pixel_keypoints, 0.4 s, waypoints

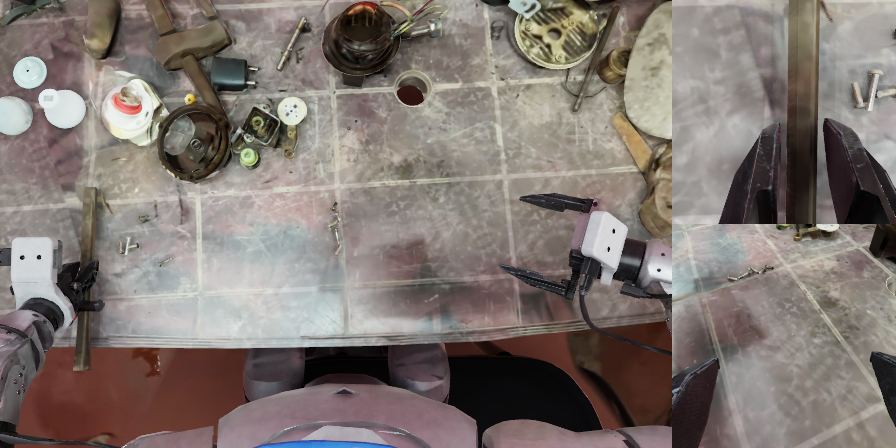R 223 12 592, -85 -24 48, 34 -93 13, 82. L -350 59 673, 0 -45 89, 100 -2 -1, 20. Camera 701, -1 -12 -99

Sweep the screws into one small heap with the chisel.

R791555500669576500693456500 L228644530277565526264565525
